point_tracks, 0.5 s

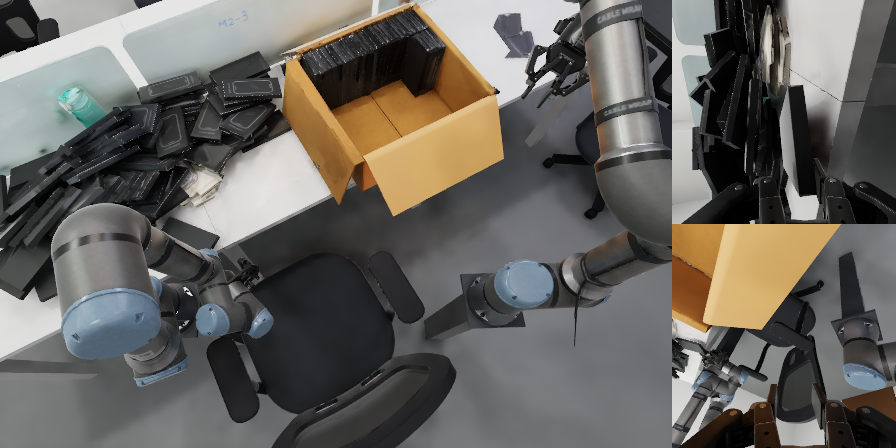R 443 -283 830, -45 73 52, 85 52 1, 36. L -410 100 1122, -69 -53 49, 18 53 83, 33. Camera 1109, -2 -38 -92
0: (575.0, 46.1, 0.768)
1: (522.4, 91.6, 0.830)
2: (543.6, 104.8, 0.830)
10: (222.5, 281.1, 1.063)
11: (205.5, 261.0, 1.144)
12: (196.9, 253.0, 1.100)

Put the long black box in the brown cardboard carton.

0: (575.8, 51.6, 0.782)
1: (518.6, 85.8, 0.823)
2: (536.7, 103.6, 0.816)
10: (220.7, 279.1, 1.045)
11: (202.8, 258.1, 1.122)
12: (195.5, 251.4, 1.086)
